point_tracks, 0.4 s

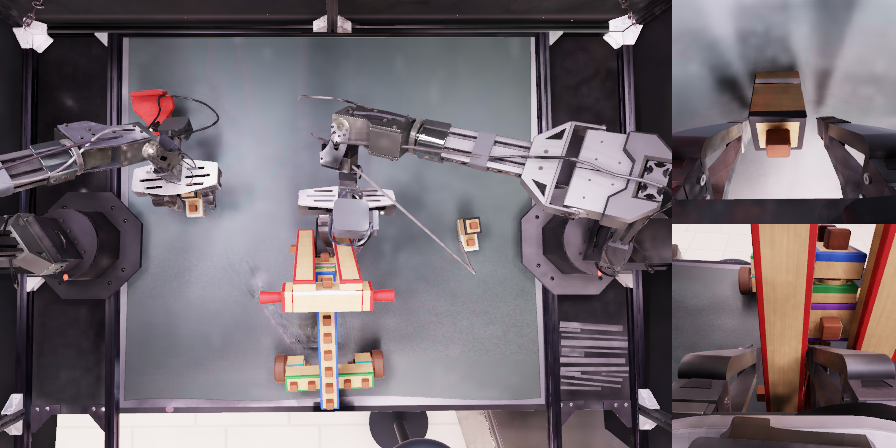R 13 45 710, -3 86 52, -100 1 -6, 31. L -273 -37 826, 5 39 92, 100 -7 -2, 54. Camera 846, 1 -4 -100
0: (346.6, 186.1, 0.648)
1: (358.9, 250.8, 0.711)
2: (328.6, 251.1, 0.708)
10: (170.6, 174.3, 0.716)
11: (214.3, 203.8, 0.825)
12: (176.8, 206.6, 0.827)

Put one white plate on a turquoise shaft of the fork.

0: (346.4, 185.8, 0.656)
1: (350.6, 249.2, 0.720)
2: (338.8, 249.3, 0.719)
10: (171.9, 176.6, 0.728)
11: (213.3, 206.5, 0.838)
12: (176.0, 209.5, 0.837)
